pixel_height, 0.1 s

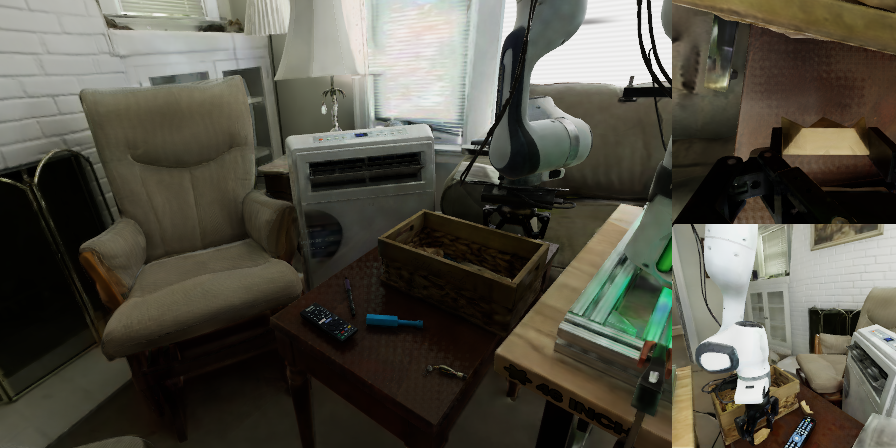R 392 466 778, 2 100 -2, -85 2 53, 61. Camera 512, -3 43 90, 100 7 0

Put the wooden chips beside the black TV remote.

R509252029502498502460
